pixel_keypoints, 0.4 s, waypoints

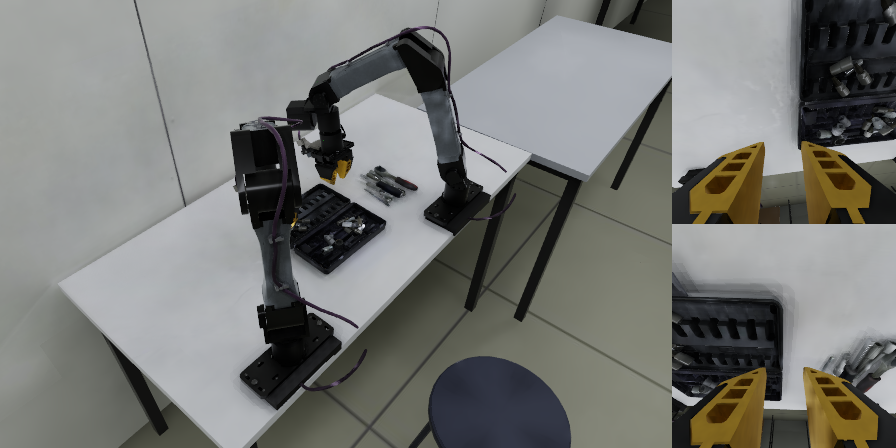R 1 -124 1307, 12 83 55, 65 -48 59, 32. L -127 13 1106, 14 76 64, 71 -52 47, 32. Camera 854, 0 -74 -67

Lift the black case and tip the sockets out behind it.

R489375500490444497502434494 L445455539468510528454526532
